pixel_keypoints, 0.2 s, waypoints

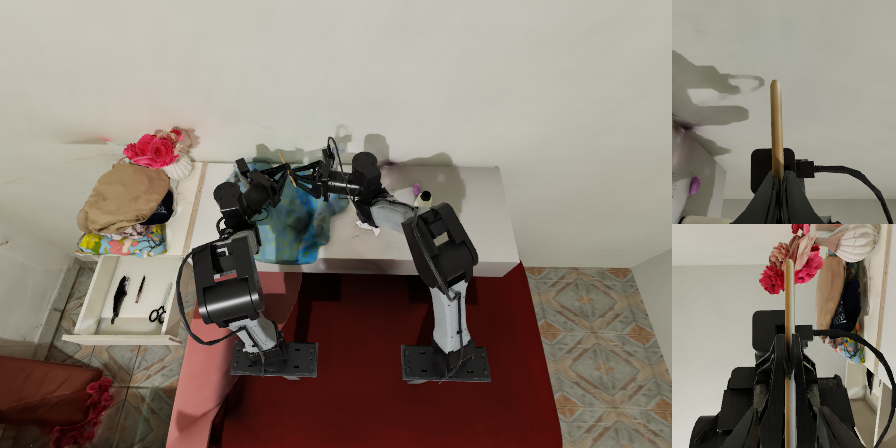R -100 -119 896, -98 -16 10, 1 47 88, 29. L -130 -140 910, 60 -71 37, -1 -47 -88, 4. Camera 1062, -1 -46 -89

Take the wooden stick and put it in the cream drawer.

R514442498466421495468440502 L409474488442424499442430492
